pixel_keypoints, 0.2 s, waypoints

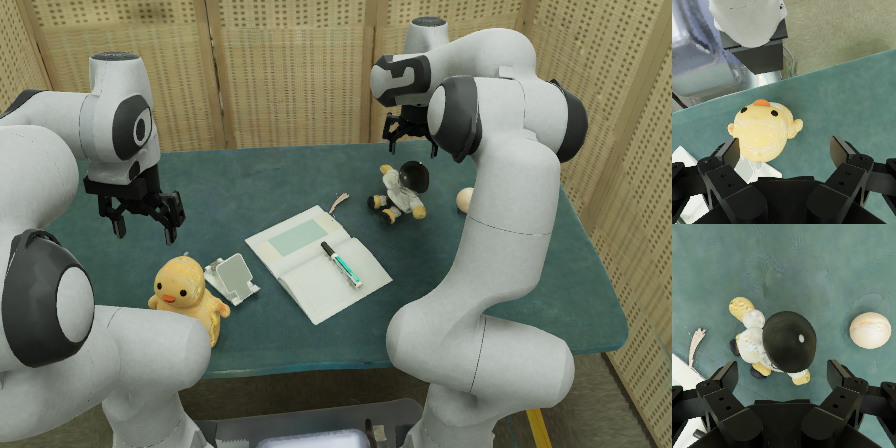R 181 -168 1465, -1 71 70, 99 11 -10, 85. L -337 23 1105, -4 82 57, -98 -13 13, 85. Camera 1077, 1 -71 -70

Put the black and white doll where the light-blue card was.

R583329501557389500598395502 L302432500
